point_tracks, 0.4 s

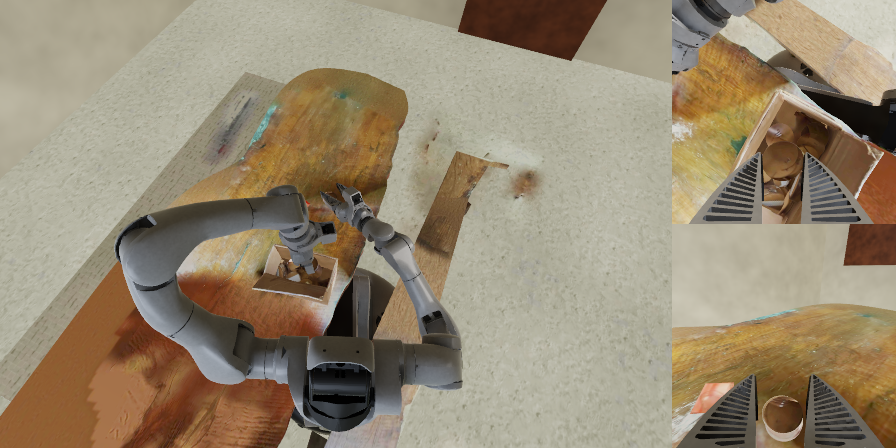R -19 -122 1460, -49 -50 71, 85 -45 28, 59. L -80 115 1185, 7 43 90, 24 87 -43, 46. Camera 1259, 1 -51 -86
0: (347.7, 205.9, 1.374)
1: (321.5, 195.2, 1.449)
2: (340.1, 186.0, 1.471)
10: (303.3, 247.5, 1.077)
11: (311.4, 273.1, 1.171)
12: (306.7, 252.7, 1.199)

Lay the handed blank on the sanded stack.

0: (347.7, 205.9, 1.374)
1: (321.3, 195.3, 1.449)
2: (340.2, 185.9, 1.471)
10: (300.6, 245.6, 1.062)
11: (309.8, 270.8, 1.157)
12: (305.3, 250.5, 1.184)
